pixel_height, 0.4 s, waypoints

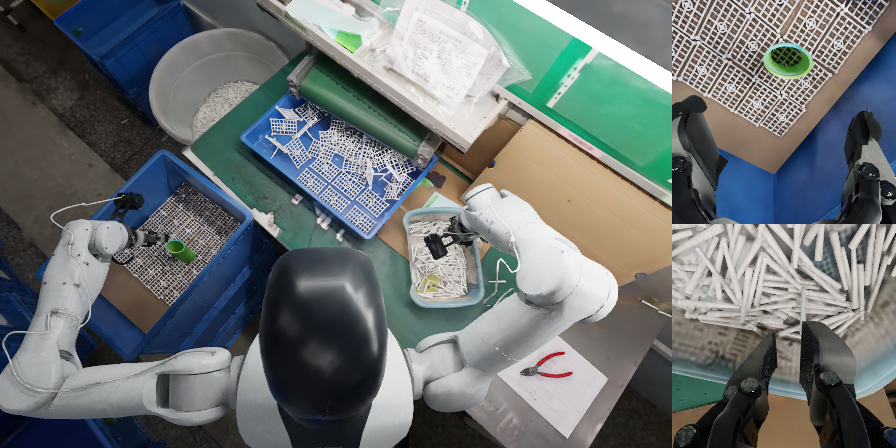R 338 1051 294, -5 100 -3, -41 1 91, 16. L -571 1029 292, 1 96 27, 100 0 -4, 91. Camera 1124, -1 95 31, 100 2 0

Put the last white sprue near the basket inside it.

R486252117501522499501 L150238095499500500501
